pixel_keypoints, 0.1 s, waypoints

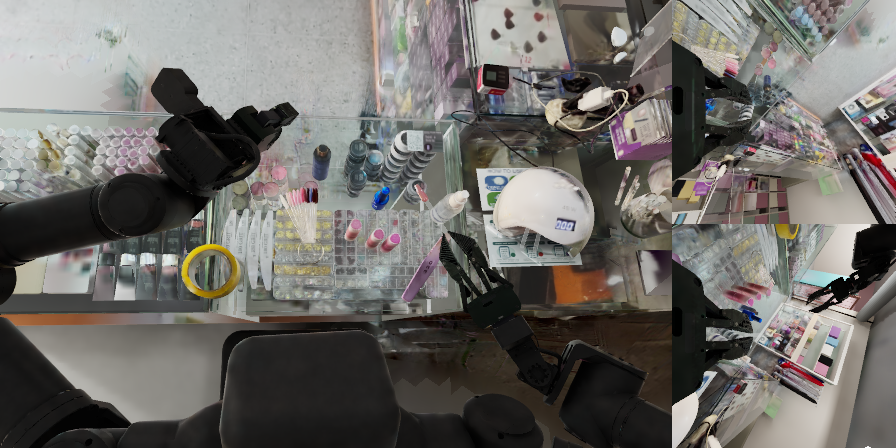R 205 25 735, -42 -81 40, 83 -52 -19, 8. L -92 -180 729, 32 -37 87, 65 -58 -49, 30. Camera 860, 9 -25 -96

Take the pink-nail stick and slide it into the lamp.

R666633501623550505632541507 L415370502459336501440368504
